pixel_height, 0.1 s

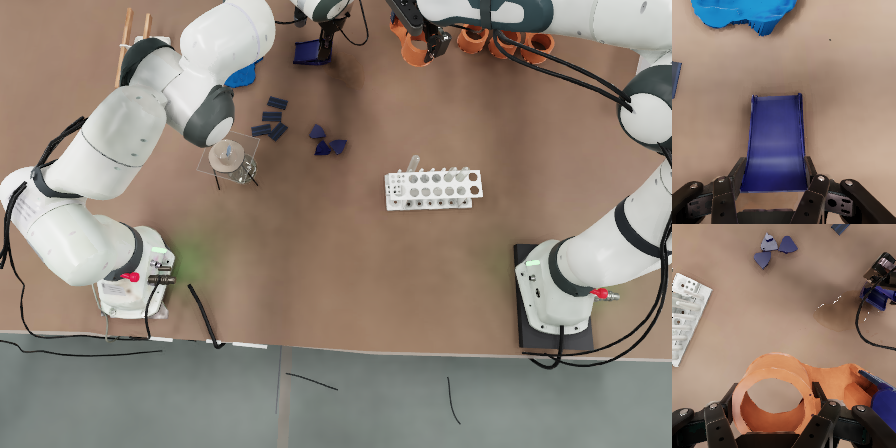R 193 931 674, -6 100 -6, -48 2 88, 78. L -42 1101 797, -20 98 2, 10 0 99, 63. Camera 1154, -1 97 25, 100 1 0

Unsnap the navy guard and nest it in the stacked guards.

R421048221502495497460 L324049045500500499460
